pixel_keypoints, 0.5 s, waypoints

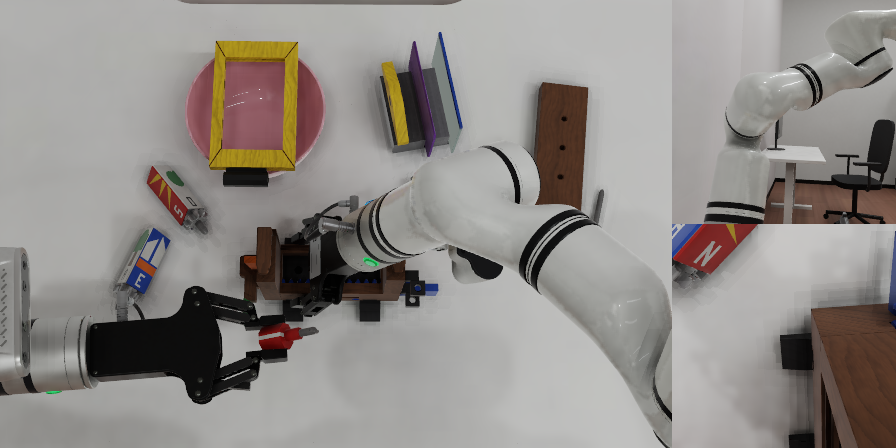R -33 48 925, -43 24 87, 0 96 -27, 62. L -52 91 704, 100 -7 6, 9 94 -32, 20. Camera 950, 0 -27 -96

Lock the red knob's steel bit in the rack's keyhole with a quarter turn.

R519531499467548492467589507 L283689500435690505434653496
